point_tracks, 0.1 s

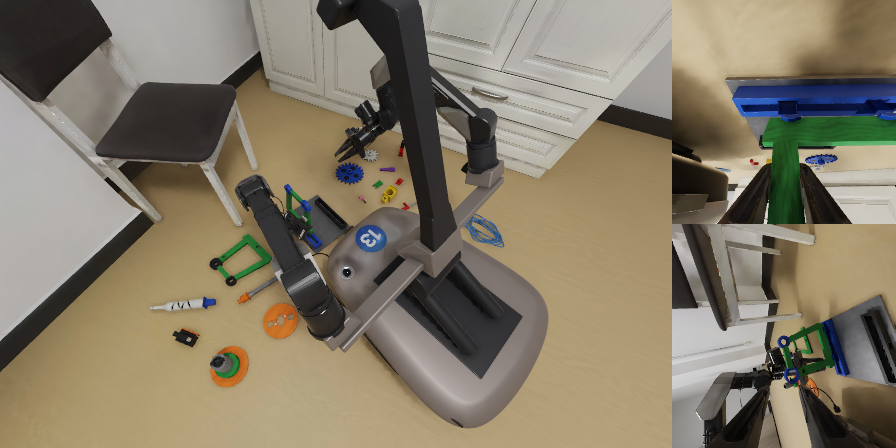R 12 -246 1036, -79 61 5, 40 46 79, 29. L -111 -1 1121, 56 -7 82, -67 -63 40, 24. Camera 1061, 0 -53 -85
0: (365.3, 136.2, 1.030)
1: (336.7, 152.4, 1.016)
2: (341.9, 161.0, 1.055)
10: (286.6, 226.3, 1.022)
11: (304.6, 220.4, 1.130)
12: (311.6, 227.4, 1.112)

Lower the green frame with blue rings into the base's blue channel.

0: (365.3, 136.3, 1.030)
1: (336.6, 152.4, 1.017)
2: (341.8, 161.0, 1.055)
10: (286.5, 227.9, 1.027)
11: (306.5, 223.9, 1.130)
12: (309.6, 227.0, 1.122)
